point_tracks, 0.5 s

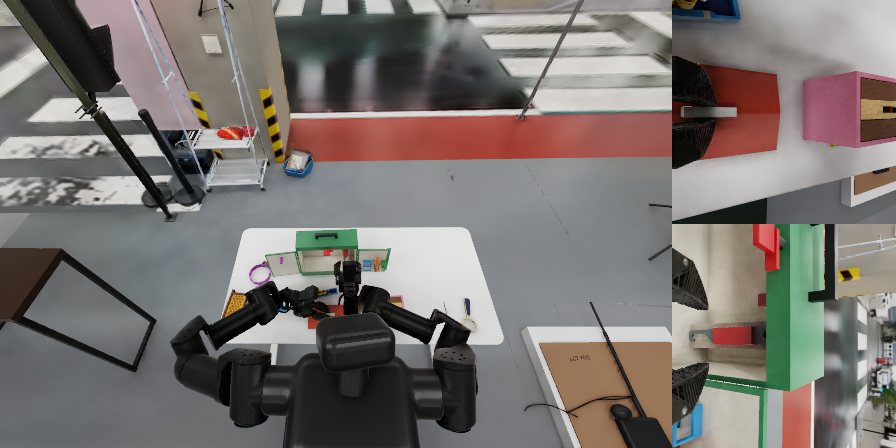R 46 163 1265, -2 -46 89, 100 -3 0, 50. L -37 383 1263, 68 44 58, 2 79 -62, 10. Camera 1263, -2 -62 -79
0: (348.4, 280.0, 1.158)
1: (338.5, 262.7, 1.265)
2: (355.1, 262.1, 1.265)
10: (306.3, 306.4, 1.193)
11: (327.3, 317.6, 1.254)
12: (327.3, 310.7, 1.272)

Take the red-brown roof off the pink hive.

0: (347.1, 275.3, 1.183)
1: (339.4, 258.8, 1.290)
2: (352.6, 258.3, 1.289)
10: (306.5, 306.3, 1.193)
11: (327.5, 319.3, 1.249)
12: (327.5, 309.0, 1.277)
